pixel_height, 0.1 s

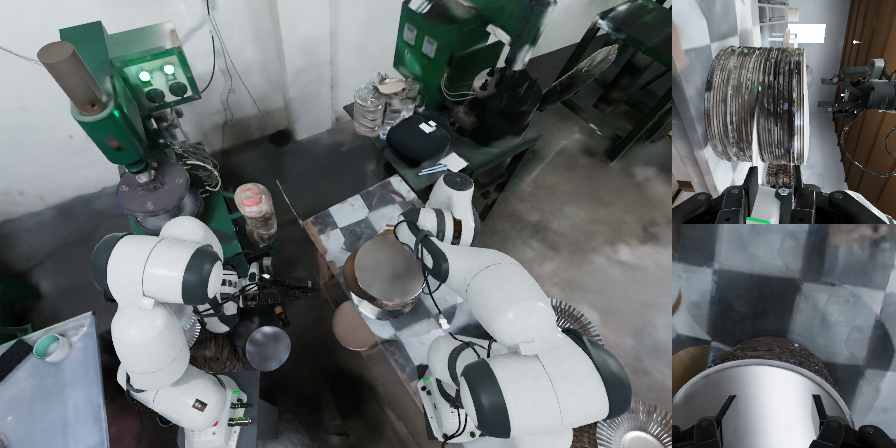R 261 1013 502, -4 100 -1, 59 1 -81, 65. L -66 1083 408, 99 8 10, 7 -100 6, 33. Camera 1211, 0 86 51, 100 0 0

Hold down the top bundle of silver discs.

R418249192498507503499 L325286131504498495501
